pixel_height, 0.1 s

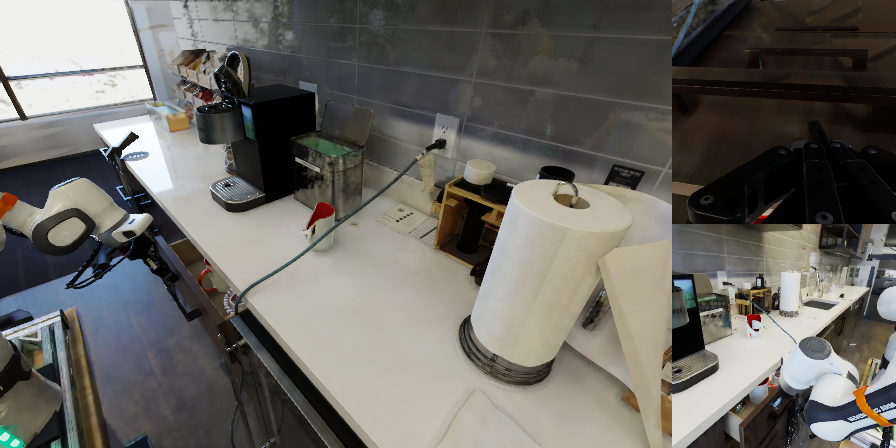R -466 637 691, 44 90 5, -54 23 81, 0. Camera 749, 0 55 84, 100 0 0

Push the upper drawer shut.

R190272108505496491500
